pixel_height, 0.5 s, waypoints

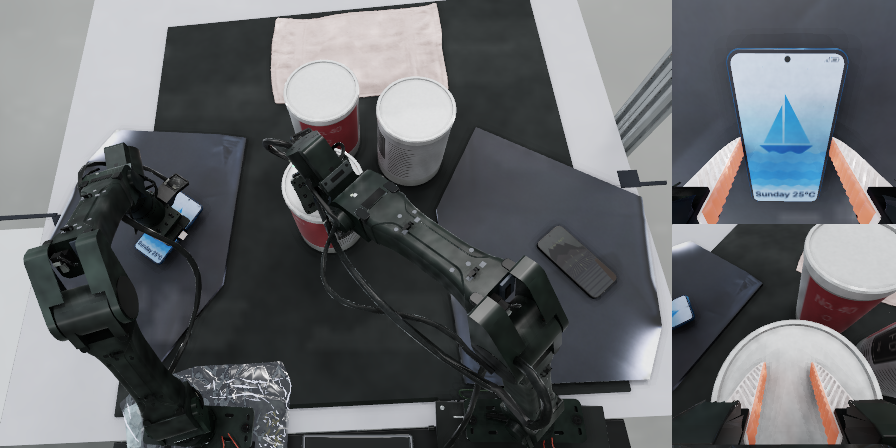R -98 749 401, -33 73 60, 88 1 47, 41. L -437 909 378, -4 99 11, 82 9 -56, 77. Camera 957, -7 92 38, 100 8 0

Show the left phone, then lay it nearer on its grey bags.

R320179194497502496499 L139201183575499522493
